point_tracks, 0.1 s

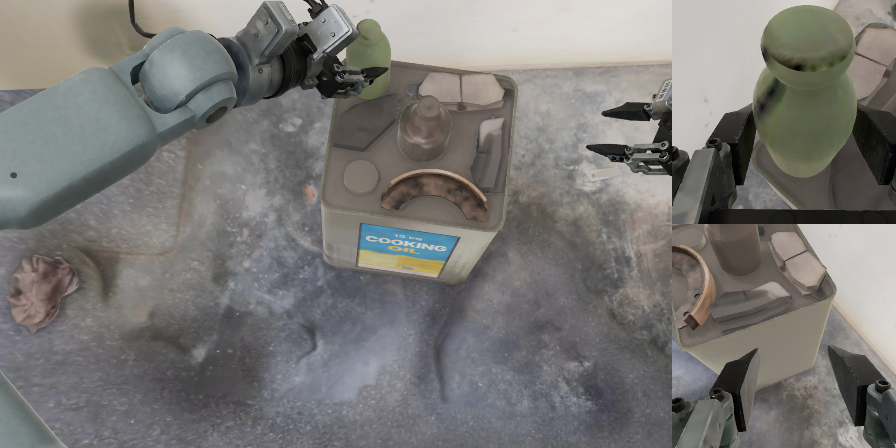R 318 -111 1064, -63 -13 77, 46 -86 23, 47. L 43 -214 1116, 65 -23 72, 53 81 -23, 55. Camera 1437, 0 -26 -96
0: (696.9, 136.0, 0.972)
1: (591.6, 154.6, 1.056)
2: (613.5, 107.8, 1.072)
10: (305.4, 62.3, 1.030)
11: (386.6, 76.4, 1.108)
12: (354.2, 30.4, 1.125)

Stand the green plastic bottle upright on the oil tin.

0: (696.9, 136.2, 0.972)
1: (591.6, 154.6, 1.057)
2: (613.6, 108.0, 1.072)
10: (305.7, 62.9, 1.032)
11: (389.1, 81.4, 1.109)
12: (351.1, 27.2, 1.129)
